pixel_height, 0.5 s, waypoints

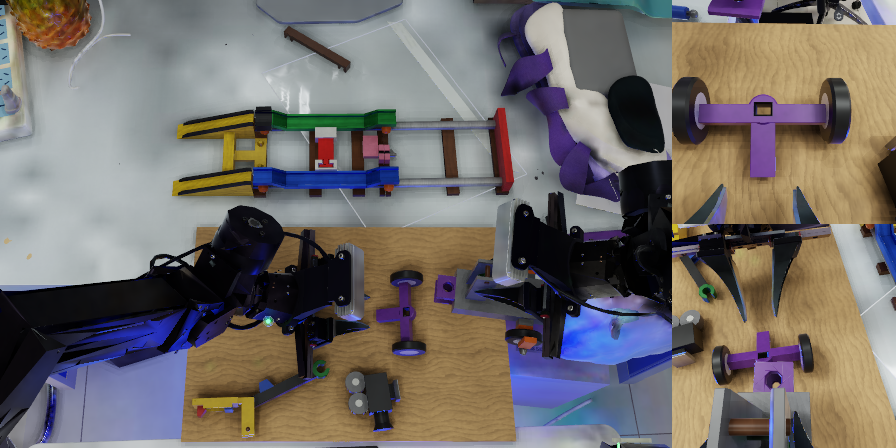R 164 720 228, -77 62 11, 14 0 99, 22. L 38 822 221, 86 51 -1, -1 0 -100, 30. Camera 855, 1 93 37, 100 -1 0

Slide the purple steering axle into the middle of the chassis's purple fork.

R485280135500500500478 L379314022501499500499
